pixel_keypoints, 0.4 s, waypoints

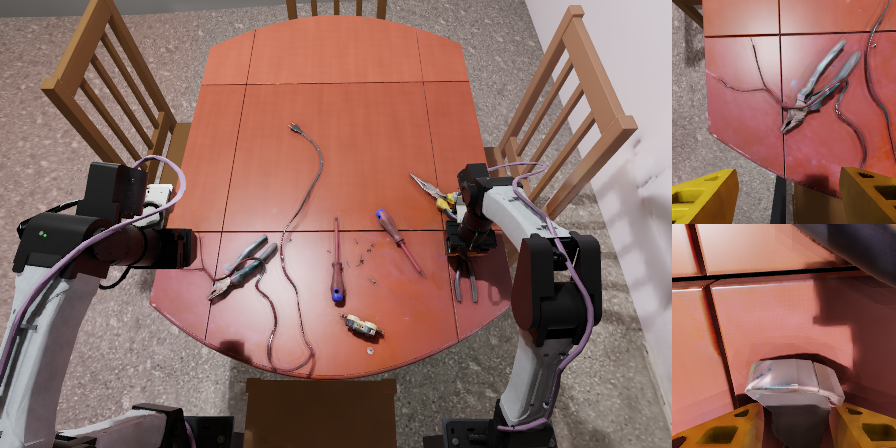R 294 64 940, 3 50 86, 100 1 -4, 33. L -283 41 684, 3 9 100, 100 -1 -3, 52. Camera 876, -3 -48 -88

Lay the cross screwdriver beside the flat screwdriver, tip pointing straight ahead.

R639501501610537501641539501 L298532500357536500313536500
